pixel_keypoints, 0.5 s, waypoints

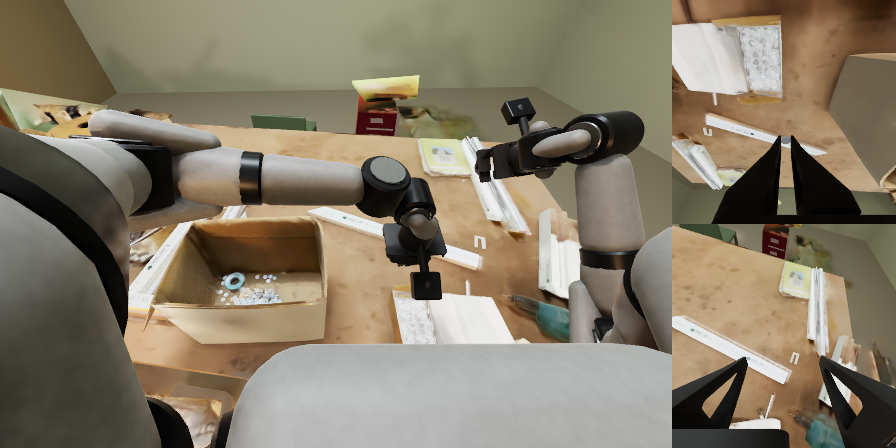R 366 -133 569, 12 -9 99, 98 -16 -14, 89. L 137 76 518, 0 57 82, -100 2 -2, 11. Base. Camera 659, 0 -70 -72

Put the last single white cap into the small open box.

R696397500636419500688405500 L598571662577603634587603634 B500500500
